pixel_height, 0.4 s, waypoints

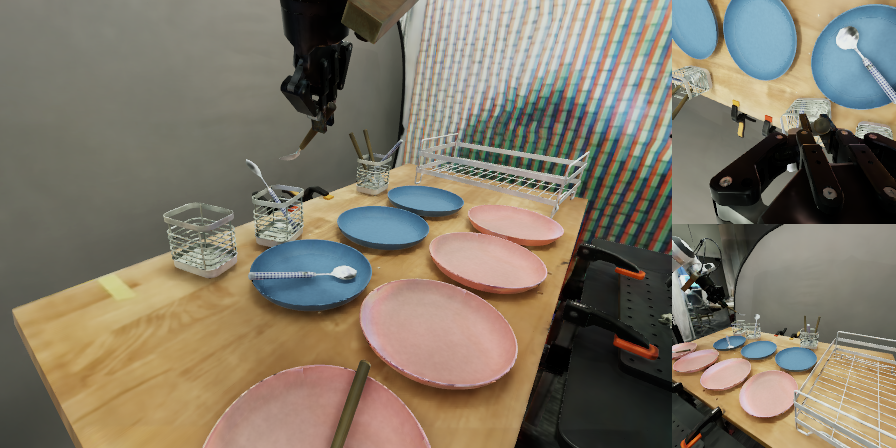R -17 59 484, 5 88 48, -47 45 -76, 13. Camera 319, 1 42 91, 100 -3 0

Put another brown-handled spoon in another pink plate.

R367160218512514523487
